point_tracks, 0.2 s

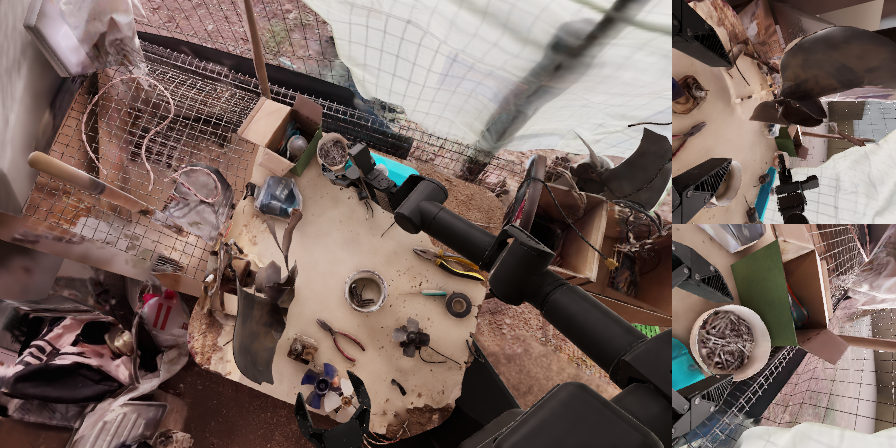R 0 -203 1127, -55 -51 66, 76 -63 15, 90. L -33 327 844, -38 -80 47, 92 -38 9, 108. Camera 1088, -1 -24 -97
0: (360.6, 171.6, 1.048)
1: (321.7, 165.9, 1.119)
2: (350.4, 142.9, 1.135)
10: (342.3, 431.6, 0.788)
11: (347.9, 361.6, 0.850)
12: (293.7, 386.2, 0.839)

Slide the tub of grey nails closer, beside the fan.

0: (356.8, 177.4, 1.042)
1: (319.0, 170.4, 1.114)
2: (345.2, 149.2, 1.129)
